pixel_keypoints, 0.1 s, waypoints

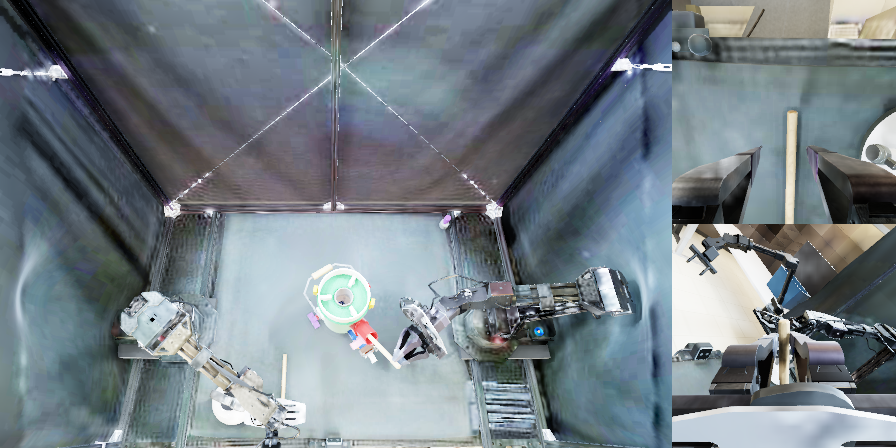R 140 307 860, -78 60 -18, -49 -77 -40, 10. L -148 513 1033, 2 48 88, -100 3 1, 34. Camera 1228, 1 -45 -89

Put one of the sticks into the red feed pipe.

R587639557553692555549685561 L438776512433779511456778512
